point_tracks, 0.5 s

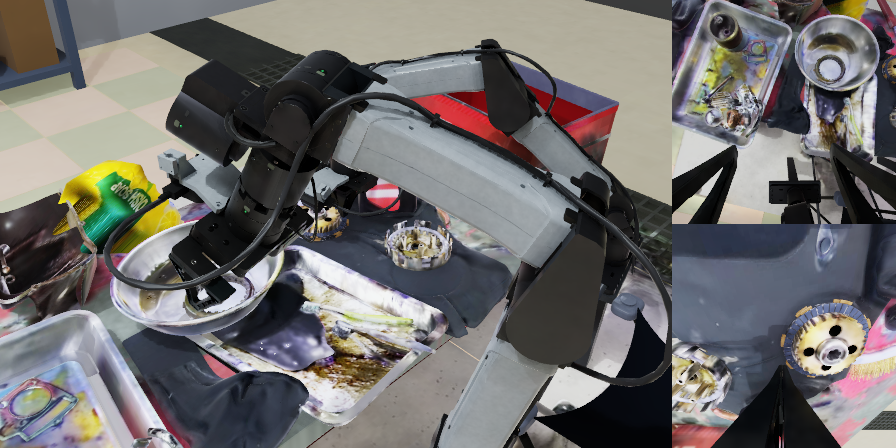R 16 -26 1228, -3 80 61, -79 -39 47, 1. L -110 49 684, -38 59 71, 54 -48 69, 98. Camera 741, 0 -82 -57
0: (347.5, 154.7, 1.155)
1: (349.0, 212.0, 1.223)
2: (340.1, 207.8, 1.233)
10: (264.3, 200.0, 0.599)
11: (264.8, 243.0, 0.725)
12: (190.6, 303.7, 0.644)

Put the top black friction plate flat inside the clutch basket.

0: (341.4, 167.8, 1.172)
1: (343.7, 223.7, 1.240)
2: (334.6, 219.3, 1.250)
10: (264.4, 200.0, 0.599)
11: (264.9, 243.0, 0.725)
12: (190.6, 303.7, 0.644)
